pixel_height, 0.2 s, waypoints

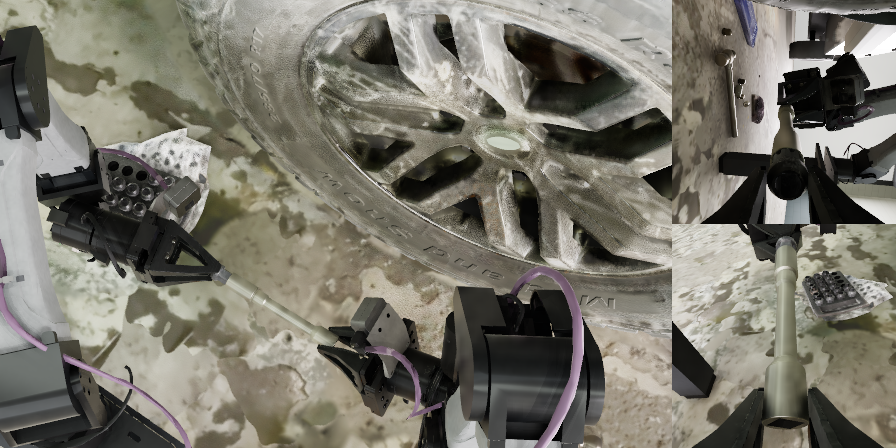R -3 906 192, -85 31 41, 49 20 85, 21. L -156 891 282, 95 10 -30, 10 -99 -1, 21. Camera 1138, 0 93 36, 100 0 0

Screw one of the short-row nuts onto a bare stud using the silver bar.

R333343232500500500479 L210270247500500500479
